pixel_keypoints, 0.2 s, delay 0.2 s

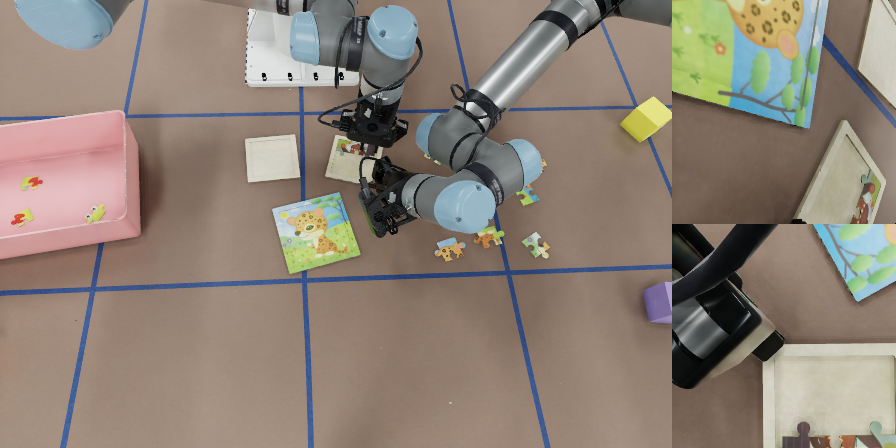R 72 -168 943, -4 41 91, -98 -21 5, 27. L 80 -84 918, -37 -20 91, -36 -87 -33, 0. Camera 815, 4 -41 -91

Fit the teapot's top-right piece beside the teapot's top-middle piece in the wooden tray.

R544327506541382506532380505 L567451500537432499541449501
